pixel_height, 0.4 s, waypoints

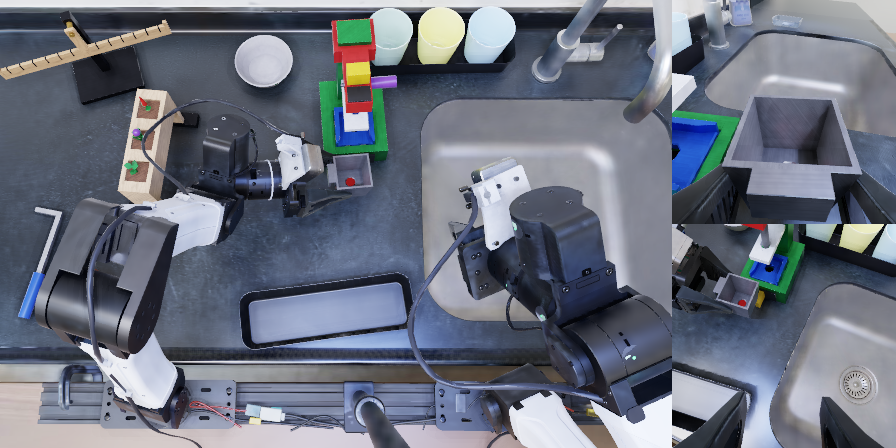R 159 627 156, -23 79 57, 93 0 38, 43. L 7 801 272, 97 24 11, 13 -6 -99, 53. Camera 885, 0 97 24, 100 0 0

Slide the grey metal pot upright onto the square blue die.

R473225258500500500501 L348167085506506493459
